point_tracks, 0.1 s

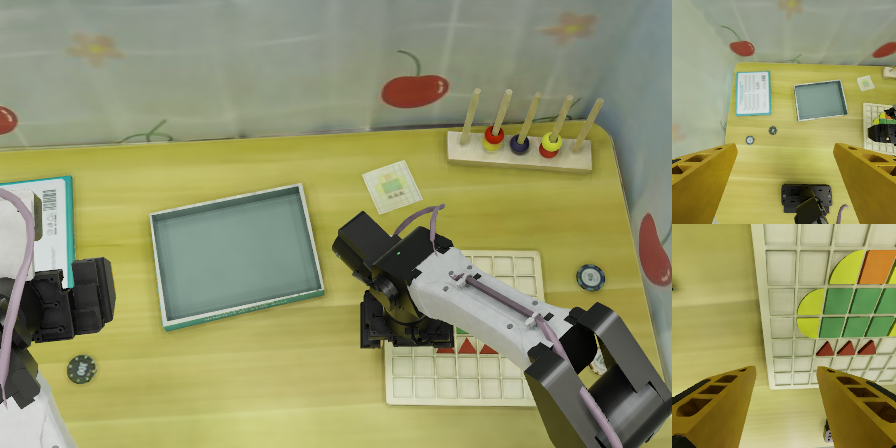R 91 145 1091, 6 41 91, 100 -2 -5, 59. L -285 57 800, -6 -19 98, 99 -10 4, 94. Camera 1110, 0 -40 -92
0: (407.5, 305.6, 0.982)
1: (375.2, 335.4, 1.093)
2: (435.9, 334.7, 1.089)
10: (-4.1, 321.5, 0.682)
11: (98.2, 277.0, 0.802)
12: (-21.9, 289.7, 0.797)

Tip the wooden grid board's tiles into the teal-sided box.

0: (404.3, 305.5, 0.983)
1: (371.7, 335.3, 1.094)
2: (431.8, 334.7, 1.090)
10: (-4.1, 321.5, 0.682)
11: (98.3, 276.9, 0.802)
12: (-21.8, 289.6, 0.797)
